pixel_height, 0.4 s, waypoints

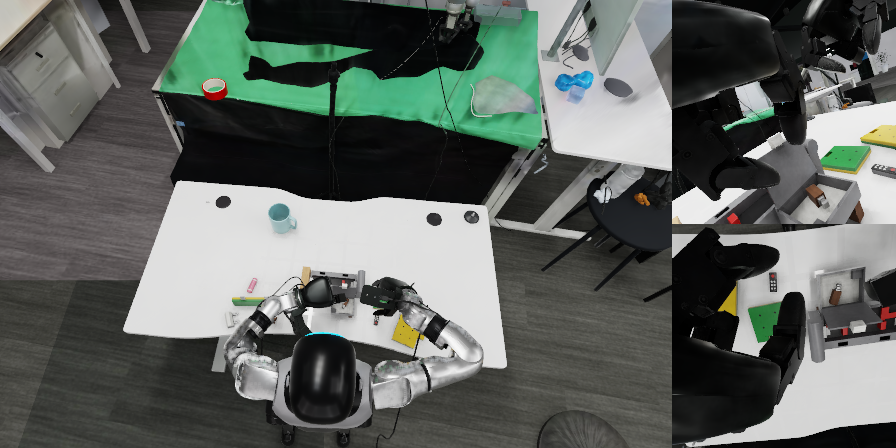R 125 1086 368, -49 80 -35, -25 26 93, 27, tips -10 67 131, -8 103 129, -48 45 63. L 10 1144 410, 38 85 35, -92 38 7, 28, tips 5 -72 131, 6 -105 130, -40 -46 63. Camera 1255, 1 86 51, 100 -2 0

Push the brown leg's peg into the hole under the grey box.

R374308169500500500507t500500500i500500500 L343301083549526525496
